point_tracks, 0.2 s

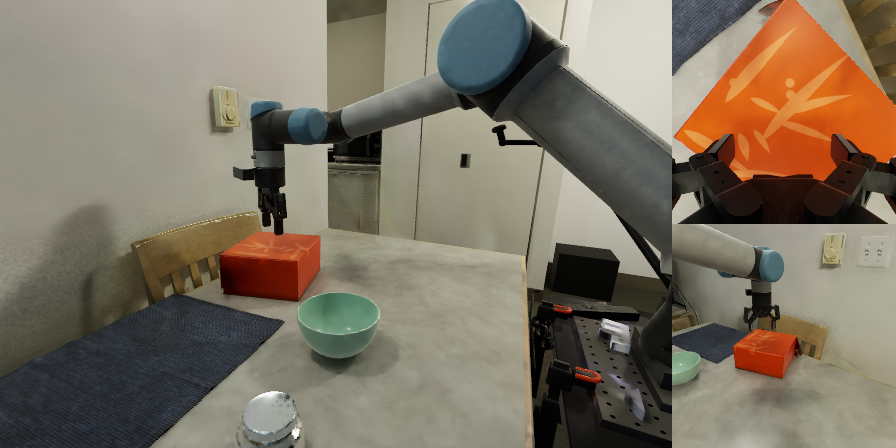R -162 10 838, 0 97 25, -50 -22 84, 85. Camera 374, 0 -97 -25
0: (270.2, 181.1, 0.808)
1: (279.8, 233.0, 0.794)
2: (265.9, 223.5, 0.882)

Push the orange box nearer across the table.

0: (269.0, 182.0, 0.807)
1: (278.8, 234.0, 0.793)
2: (265.0, 224.5, 0.881)
